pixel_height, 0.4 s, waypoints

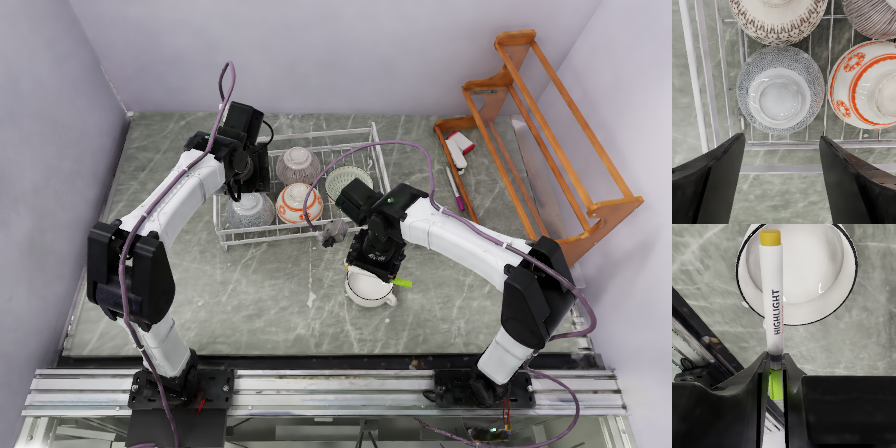R 134 843 390, -8 100 3, 32 0 95, 12. L -165 797 567, -6 85 52, 99 0 10, 63. Camera 967, 3 85 52, 100 -4 0

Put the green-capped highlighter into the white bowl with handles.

R388279112490502470494 L245191131501498499499
